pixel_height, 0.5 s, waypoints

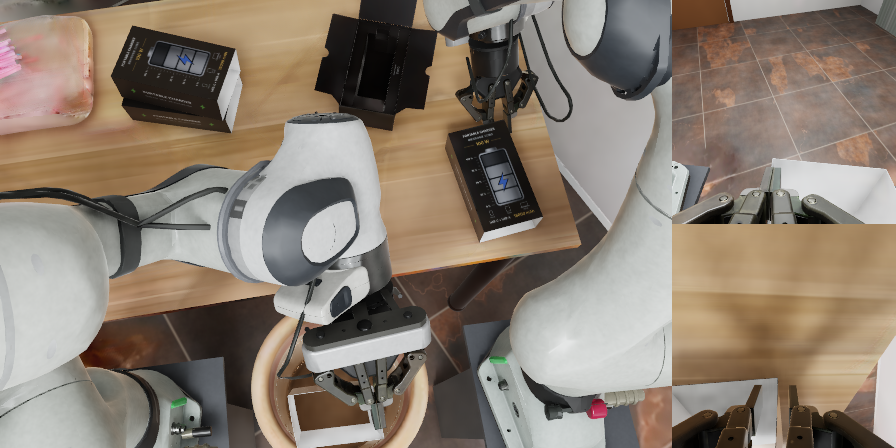R 283 987 502, 22 82 -52, 96 -9 26, 25. L 48 759 19, 16 65 -75, -98 -1 -21, 3. Camera 1013, 0 95 31, 100 0 0

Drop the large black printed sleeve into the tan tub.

R499127026500500500501 L381408120488498496498
